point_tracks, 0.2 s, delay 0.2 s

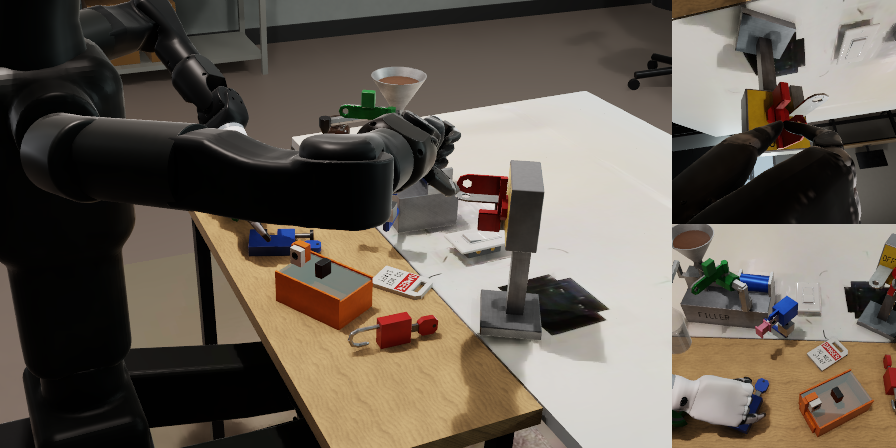R 167 -46 1214, 66 50 57, -25 -57 78, 0, tips 14 96 166, 13 117 184, 6 91 124, -9 97 116, -31 110 118. L -117 -2 1497, 48 75 45, 8 47 -88, 89, tips -15 72 164, -15 175 167, -3 111 116, 11 112 111, 34 113 109. Camera 768, 0 -88 -48
0: (402.4, 144.3, 1.146)
1: (457.5, 195.0, 1.207)
2: (452.4, 187.3, 1.222)
3: (0.014, 0.096, 0.166)
4: (0.013, 0.117, 0.184)
5: (0.006, 0.091, 0.124)
6: (-0.009, 0.097, 0.116)
7: (-0.031, 0.110, 0.118)
10: (230.9, 168.6, 1.443)
11: (268.5, 238.1, 1.449)
12: (267.9, 208.4, 1.545)
13: (-0.015, 0.072, 0.164)
14: (-0.015, 0.175, 0.167)
15: (-0.003, 0.111, 0.116)
16: (0.011, 0.112, 0.111)
17: (0.034, 0.113, 0.109)

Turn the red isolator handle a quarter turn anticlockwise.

0: (402.6, 146.2, 1.146)
1: (457.5, 196.7, 1.207)
2: (452.4, 189.0, 1.222)
10: (231.6, 170.3, 1.443)
11: (269.1, 239.5, 1.450)
12: (269.8, 209.6, 1.543)
14: (-0.015, 0.176, 0.167)
